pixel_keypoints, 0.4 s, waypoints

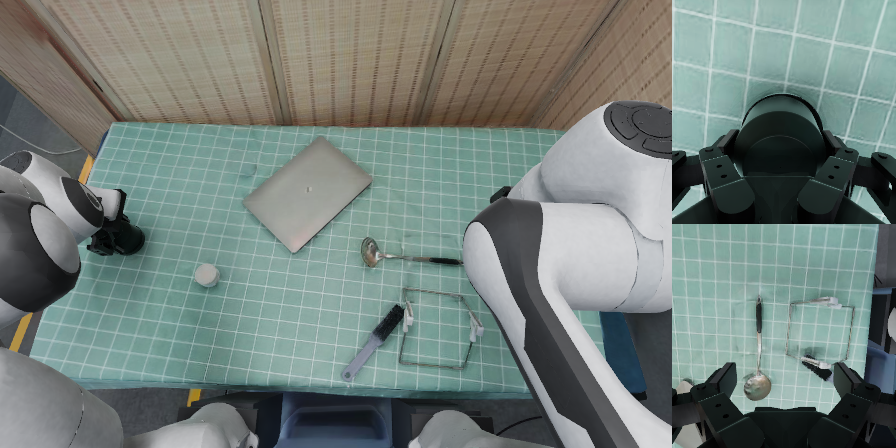R 258 42 593, 2 37 93, -5 93 -37, 85. L -542 27 908, 1 38 92, 4 92 -38, 69. Camera 887, -2 -38 -93

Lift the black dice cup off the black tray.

L247481461276531469282491462
